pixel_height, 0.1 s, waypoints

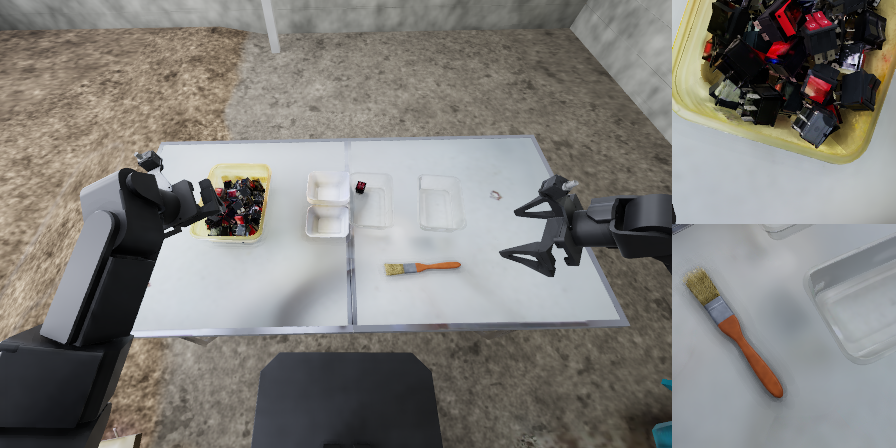R 327 445 234, -54 77 34, 53 1 85, 99. L -274 458 277, 13 92 36, 91 -25 32, 99. Base. Camera 640, -1 87 49, 100 1 0

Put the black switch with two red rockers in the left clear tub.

R515233195501499500499 L199217182500500499500 B505500500
